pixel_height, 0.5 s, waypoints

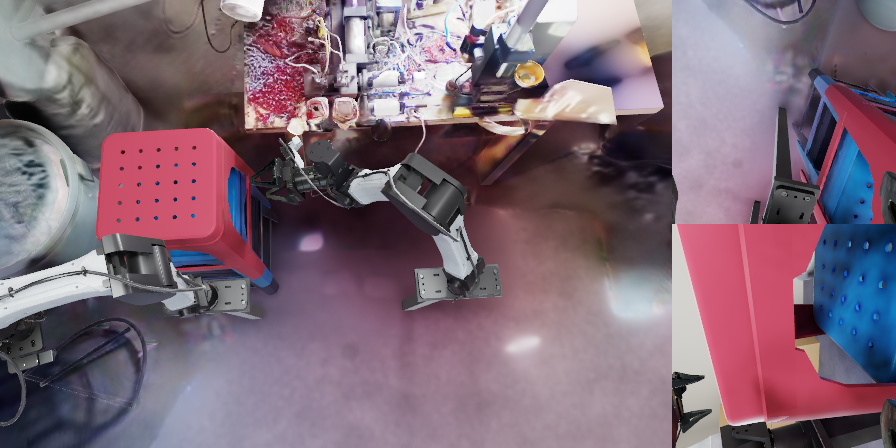R -164 982 353, -97 24 -10, 24 97 -1, 98. L -548 852 19, -12 99 -4, -31 0 95, 98. Camera 1087, 1 97 26, 100 -1 0

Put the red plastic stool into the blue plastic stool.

R264186118503498504499 L044329235
